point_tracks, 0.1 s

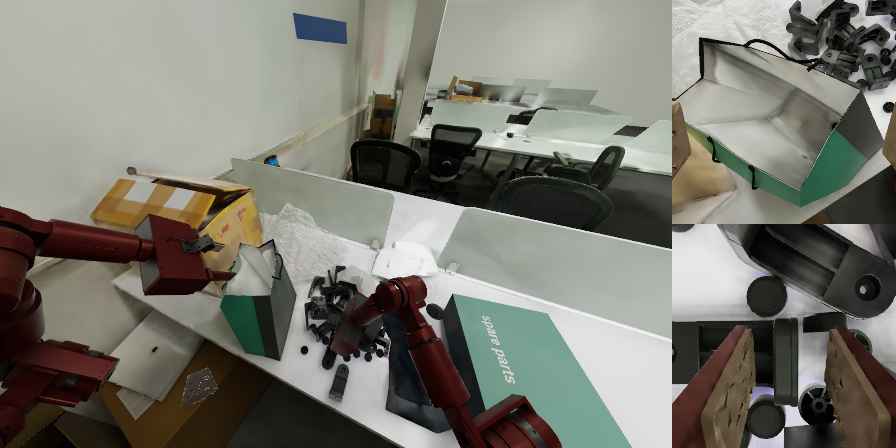R 2 329 637, -37 63 68, 36 -58 73, 25. L -251 82 470, 41 27 87, 55 69 -47, 74. Base. Camera 702, 2 -78 -62
0: (354.1, 321.2, 0.555)
1: (334.0, 341.5, 0.620)
2: (339.4, 326.9, 0.653)
10: (160.7, 252.8, 0.366)
11: (228.6, 278.3, 0.448)
12: (216.1, 245.4, 0.492)
base: (0.000, 0.000, 0.000)

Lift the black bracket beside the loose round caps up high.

0: (353.3, 321.8, 0.560)
1: (333.5, 341.7, 0.626)
2: (338.8, 327.6, 0.658)
10: (160.7, 252.8, 0.366)
11: (228.6, 278.3, 0.448)
12: (216.1, 245.4, 0.493)
base: (0.000, 0.000, -0.001)
